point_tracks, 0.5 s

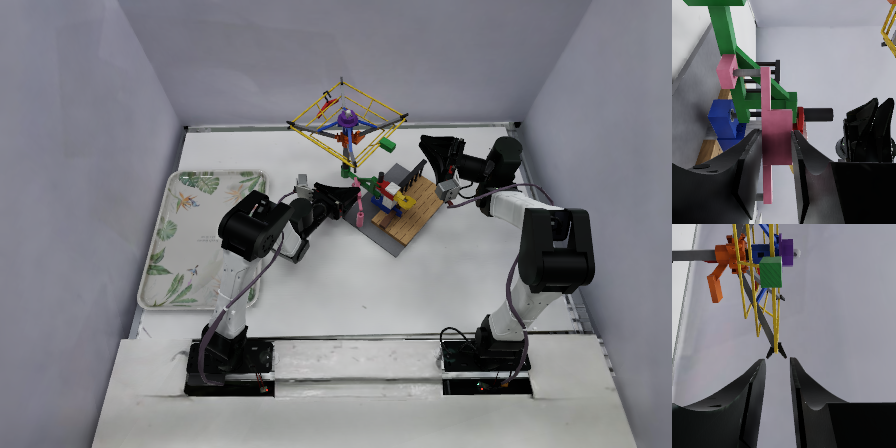R 216 -193 916, -94 -28 16, 0 -49 -87, 20. L 49 -88 1045, 63 -67 39, 0 -50 -86, 24. Camera 959, 0 -50 -87
0: (473.5, 157.4, 0.896)
1: (422.6, 150.4, 0.933)
2: (425.9, 139.2, 0.898)
10: (326.1, 221.2, 0.998)
11: (353.9, 187.8, 1.026)
12: (353.3, 196.8, 1.064)

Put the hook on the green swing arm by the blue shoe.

0: (473.4, 157.6, 0.897)
1: (422.4, 150.6, 0.935)
2: (425.8, 139.3, 0.899)
10: (326.1, 222.8, 1.004)
11: (353.4, 191.7, 1.041)
12: (353.2, 195.7, 1.059)
